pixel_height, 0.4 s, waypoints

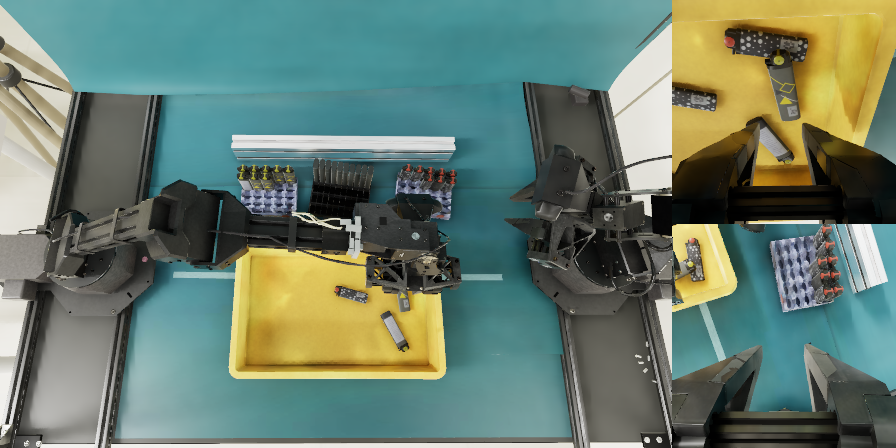R 283 597 204, -46 83 30, 33 -15 93, 31. L 131 740 103, 2 99 -15, 100 -2 -2, 32. Camera 806, 1 96 29, 100 -1 0

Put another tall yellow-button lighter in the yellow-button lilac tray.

R514212214486473493501 L408282080494480502501
